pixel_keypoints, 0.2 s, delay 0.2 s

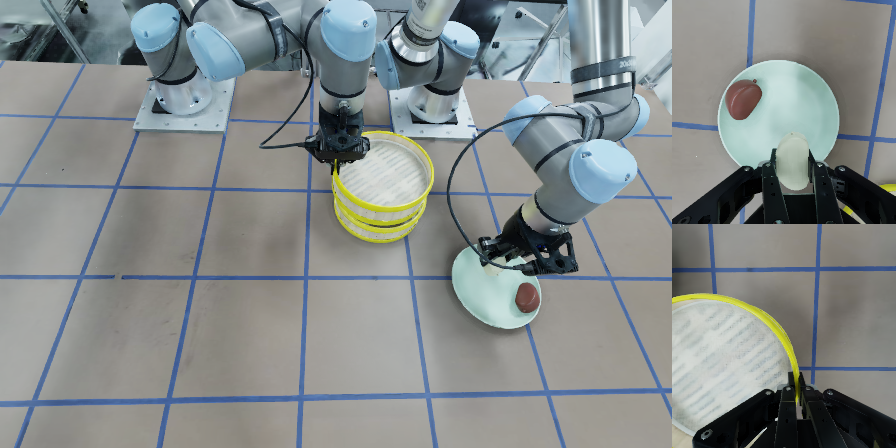R -1 -121 714, -6 49 87, -100 0 -7, 8. L 339 77 708, -6 50 86, -99 6 -11, 37. Camera 708, 6 -50 -87

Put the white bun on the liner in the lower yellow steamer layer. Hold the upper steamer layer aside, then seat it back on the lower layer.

R485355497489417497479417498 L672495505633539505655536504
